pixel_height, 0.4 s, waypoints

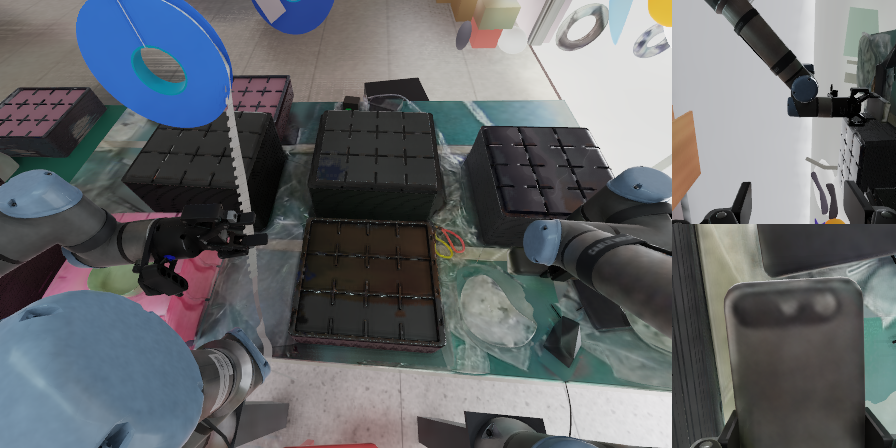R 500 696 309, 0 100 0, -16 0 -99, 77. L -155 403 250, 100 -6 6, 6 100 0, 65. Camera 764, -4 84 54, 100 5 0

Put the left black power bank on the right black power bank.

R562270058500550500460 L258229360500500500501
